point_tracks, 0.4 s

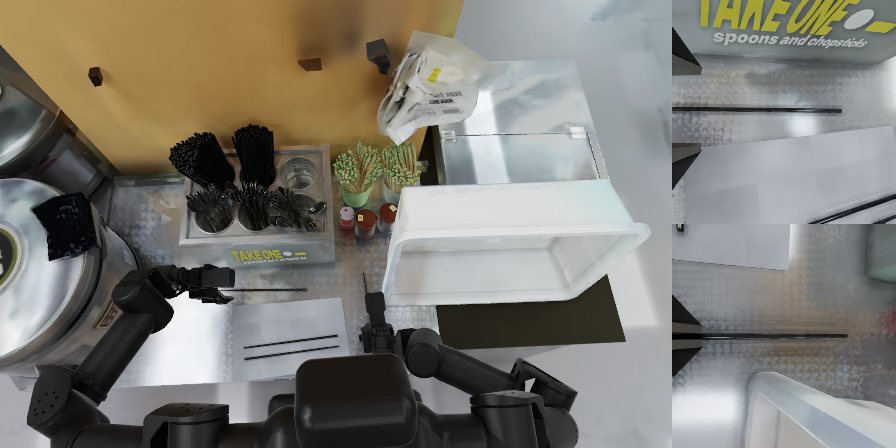R 100 280 1234, -4 -4 100, 99 -13 3, 5. L -291 171 1235, 43 22 87, 1 97 -25, 52. Camera 1297, -2 -38 -93
0: (378.9, 340.6, 1.114)
1: (368.5, 328.2, 1.234)
2: (377.6, 327.0, 1.235)
10: (197.5, 282.2, 1.130)
11: (227.9, 300.5, 1.226)
12: (229.2, 273.7, 1.244)

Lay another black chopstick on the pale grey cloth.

0: (377.1, 341.6, 1.101)
1: (367.4, 328.7, 1.220)
2: (374.8, 327.7, 1.221)
10: (197.5, 282.1, 1.130)
11: (227.9, 300.6, 1.226)
12: (229.2, 273.5, 1.244)
